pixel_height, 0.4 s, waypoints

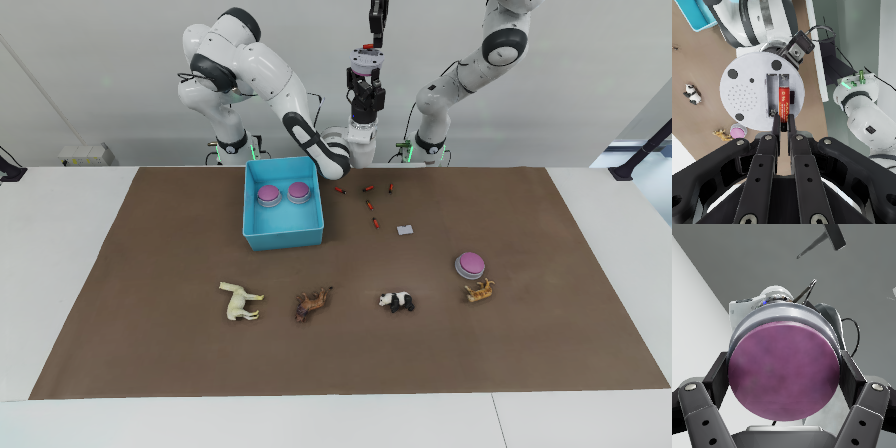R 84 411 795, -6 -100 -3, 53 -1 -85, 79. L 110 369 812, 8 100 -4, 25 2 97, 10. Camera 891, 2 81 58, 100 -2 0

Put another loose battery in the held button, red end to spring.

R366062480500500500460 L378047508500501500490
